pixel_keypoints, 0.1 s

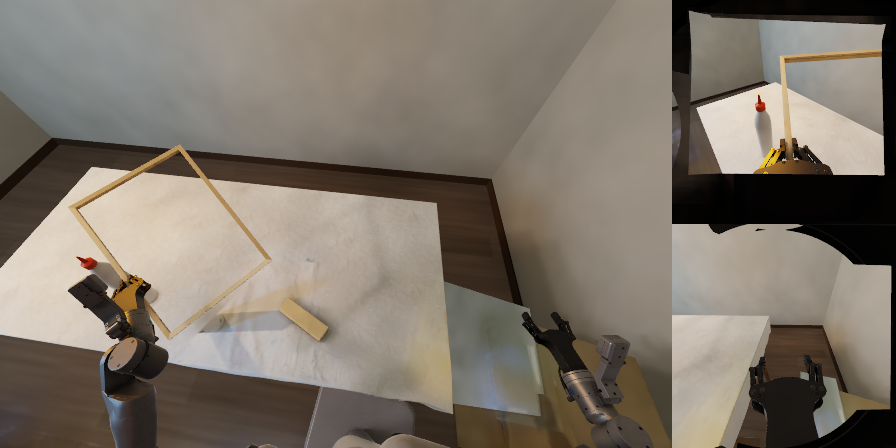R 545 247 703, -1 -67 75, 100 2 3, 72. L -528 144 670, -60 -46 65, 75 -60 28, 12. Camera 942, -1 -55 -84

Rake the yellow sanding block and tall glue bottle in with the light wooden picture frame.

L312623551311575548305583553
